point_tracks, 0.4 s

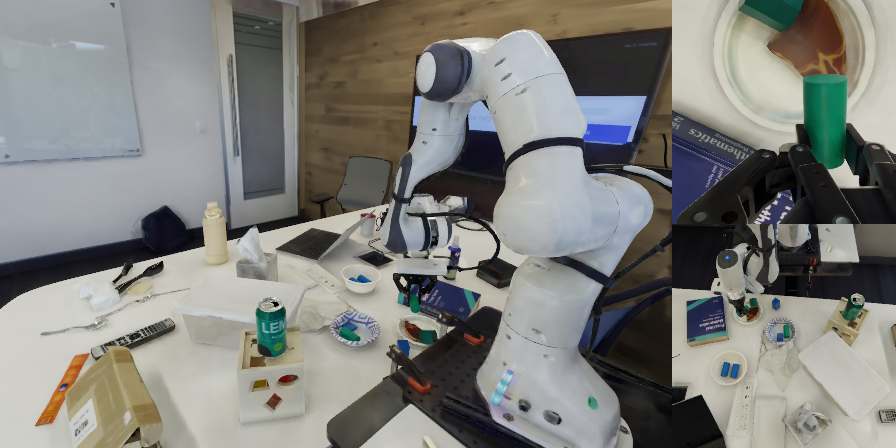R 246 242 1036, 4 94 34, -99 -2 17, 29. Camera 650, 4 -94 -34
0: (415.4, 266.3, 0.995)
1: (421.7, 300.7, 1.031)
2: (405.8, 299.7, 1.040)

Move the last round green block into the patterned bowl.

0: (390.1, 264.1, 0.985)
1: (391.4, 299.2, 1.022)
2: (384.9, 298.6, 1.025)
